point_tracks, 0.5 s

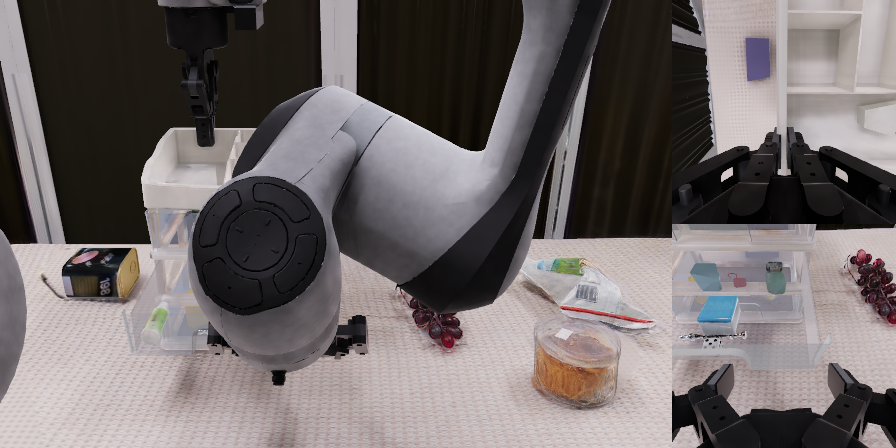R -43 124 621, -1 35 94, 100 0 1, 82. L -171 -123 815, 0 92 39, 2 39 -92, 5. Camera 445, 0 -92 -40
0: (285.0, 324.2, 0.509)
1: (241.8, 348.2, 0.620)
2: (343.9, 348.0, 0.622)
10: (198.1, 35.6, 0.769)
11: (204.3, 132.9, 0.804)
12: (207.6, 128.2, 0.827)

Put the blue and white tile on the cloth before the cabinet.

0: (258.6, 217.1, 0.495)
1: (231.7, 289.8, 0.593)
2: (309.1, 289.4, 0.594)
10: (198.3, 35.6, 0.769)
11: (204.8, 132.5, 0.806)
12: (207.5, 128.6, 0.824)
